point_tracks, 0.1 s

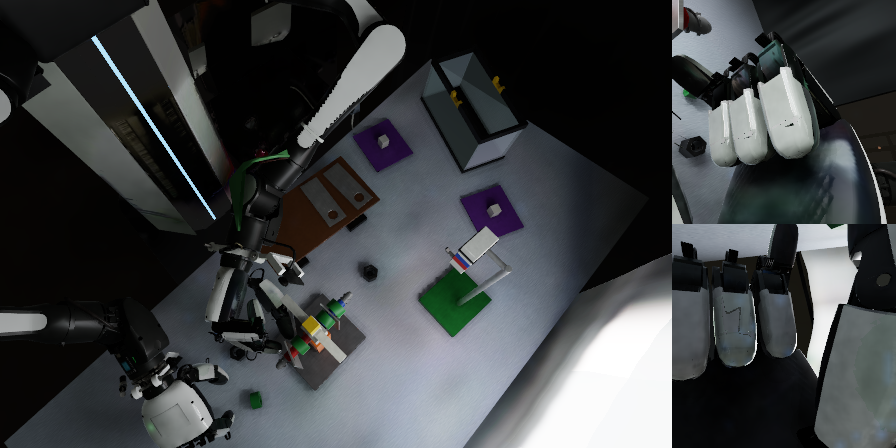R -200 310 762, 75 4 66, -25 -91 34, 44, tips 39 102 69, 40 34 75, 23 74 8, 39 72 -5, 53 72 -17. L -86 189 688, 47 70 53, -62 70 -37, 10, tips 31 -91 69, 31 -54 71, 19 -74 9, 32 -73 -5, 47 -73 -20. Camera 857, 0 -36 -93
0: (154.6, 415.7, 0.683)
1: (226.9, 417.1, 0.752)
2: (220.9, 379.7, 0.773)
3: (0.039, 0.102, 0.069)
4: (0.040, 0.034, 0.075)
5: (0.023, 0.074, 0.008)
6: (0.039, 0.072, -0.005)
7: (0.053, 0.072, -0.017)
10: (238.3, 295.8, 0.624)
11: (276.5, 349.0, 0.682)
12: (288.9, 334.1, 0.693)
13: (0.031, -0.091, 0.069)
14: (0.031, -0.054, 0.071)
15: (0.019, -0.074, 0.009)
16: (0.032, -0.073, -0.005)
17: (0.047, -0.073, -0.020)

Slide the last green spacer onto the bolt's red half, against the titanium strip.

0: (154.8, 415.0, 0.683)
1: (227.2, 418.7, 0.751)
2: (221.3, 378.9, 0.774)
3: (0.039, 0.101, 0.069)
10: (227.0, 281.3, 0.619)
11: (258.3, 344.2, 0.674)
12: (285.7, 310.3, 0.699)
13: (0.031, -0.095, 0.070)
14: (0.031, -0.050, 0.072)
